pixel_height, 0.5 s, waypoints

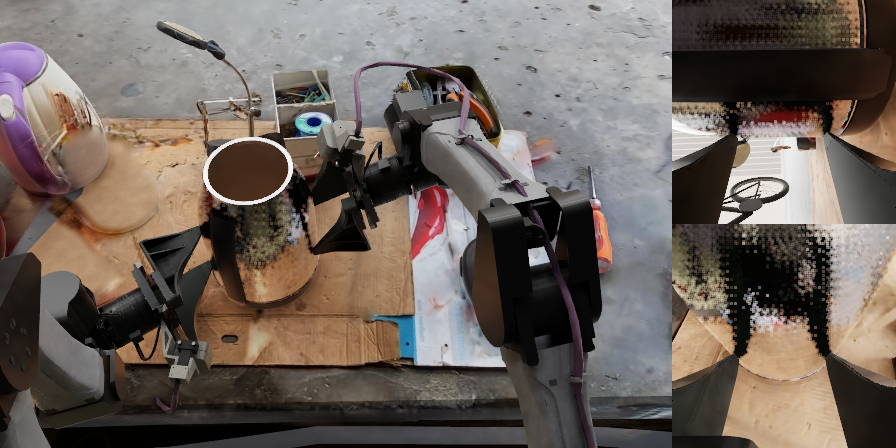R -35 617 442, -94 28 -21, -21 2 98, 79. L -188 621 393, 82 5 58, -3 100 -4, 79. Camera 705, -1 81 58, 100 1 0

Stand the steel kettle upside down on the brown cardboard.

R296224110498499502499 L213238128501502501499
